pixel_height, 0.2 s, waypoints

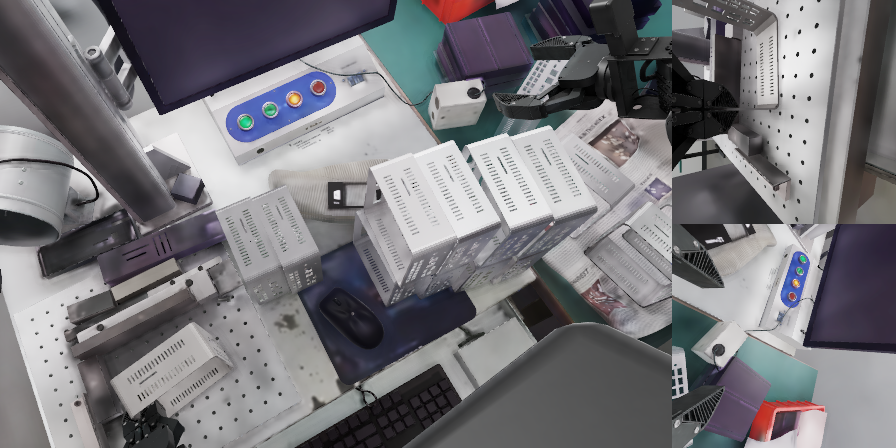R 268 636 517, -62 60 50, 61 -2 79, 108. L -272 745 30, -44 71 56, -79 0 -62, 3. Camera 811, 0 93 38, 100 0 0

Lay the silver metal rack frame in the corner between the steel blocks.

L142406069499500500497
